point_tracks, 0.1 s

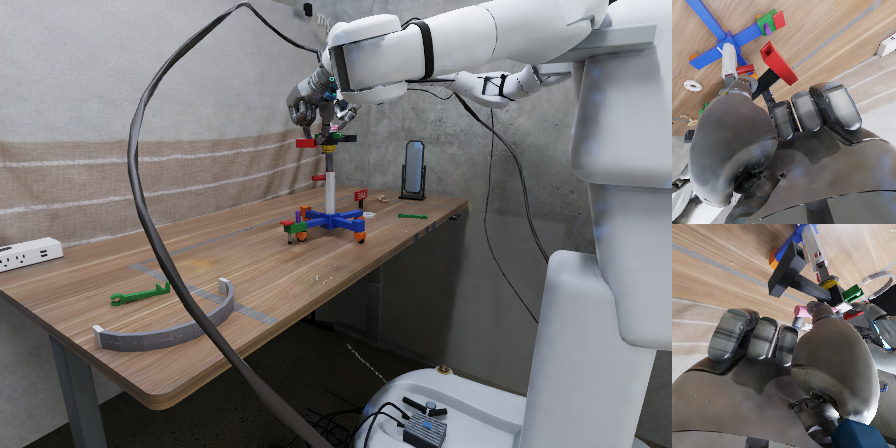R -1 -290 1100, -21 97 -13, 87 13 -47, 13, tips -45 -151 231, -44 -169 230, -20 -142 134, 1 -143 131, 21 -149 123. L -54 -220 989, -1 96 27, -88 -13 46, 9, tips -61 156 215, -61 174 217, -32 149 122, -11 151 120, 9 157 112. Camera 329, 0 -96 -27
0: (344.0, 90.3, 1.116)
1: (330.8, 127.2, 1.108)
2: (340.5, 127.2, 1.092)
3: (-0.045, -0.151, 0.231)
4: (-0.044, -0.169, 0.230)
5: (-0.020, -0.142, 0.134)
6: (0.001, -0.143, 0.131)
7: (0.021, -0.149, 0.123)
10: (315.4, 95.3, 0.957)
11: (311.3, 142.2, 0.996)
12: (320.4, 142.6, 0.983)
13: (-0.061, 0.156, 0.215)
14: (-0.061, 0.174, 0.217)
15: (-0.032, 0.149, 0.122)
16: (-0.011, 0.151, 0.120)
17: (0.009, 0.157, 0.112)

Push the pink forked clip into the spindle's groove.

0: (343.8, 91.0, 1.115)
1: (332.6, 127.9, 1.103)
2: (338.5, 127.9, 1.094)
4: (-0.044, -0.170, 0.230)
10: (315.4, 95.3, 0.957)
11: (312.6, 142.3, 0.994)
12: (319.0, 142.5, 0.985)
